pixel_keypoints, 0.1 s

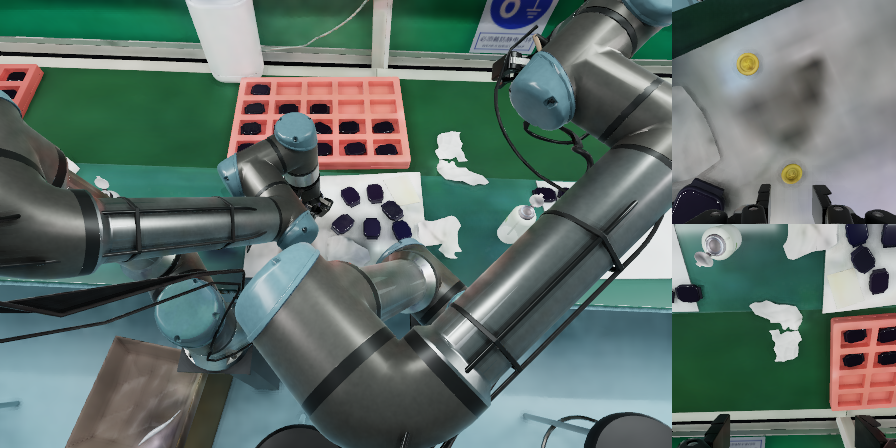R 332 -245 698, 3 -3 100, -100 -7 3, 88. L -72 -27 996, 0 47 89, -92 -35 19, 33. Camera 930, 0 -47 -88

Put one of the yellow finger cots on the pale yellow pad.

L466449500459482501481495499
